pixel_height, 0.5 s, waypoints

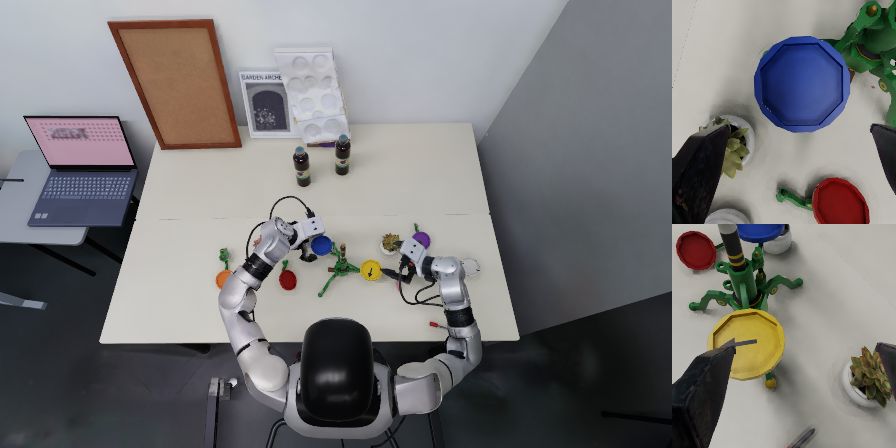R 153 886 336, -75 53 40, 47 1 88, 82. L -67 905 381, 47 87 16, 30 1 -96, 81. Camera 1030, 0 90 44, 100 -1 0

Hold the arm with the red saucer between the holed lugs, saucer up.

R390257144500500500501 L279277060495533499501
